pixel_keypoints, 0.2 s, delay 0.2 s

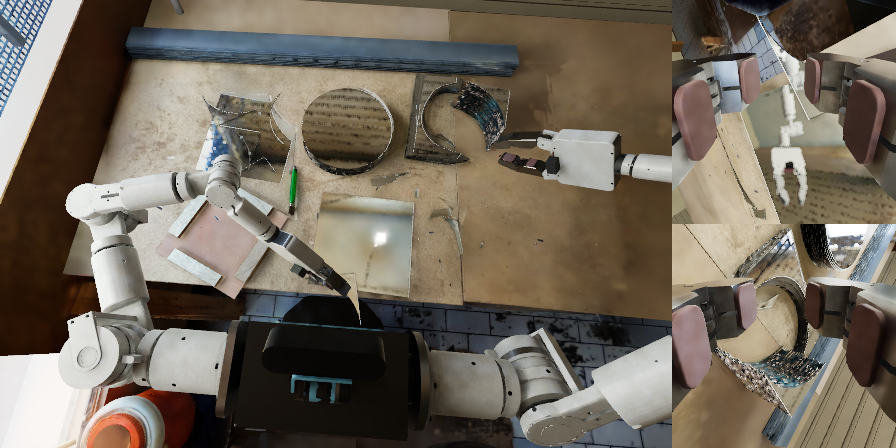R 486 -215 1009, -60 -27 76, -46 -65 -60, 51. L 8 187 1012, 59 57 58, -60 -18 78, 51. Camera 1088, 1 -31 -95

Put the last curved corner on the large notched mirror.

R707398500666403497662379503 L484566512504592505517600511
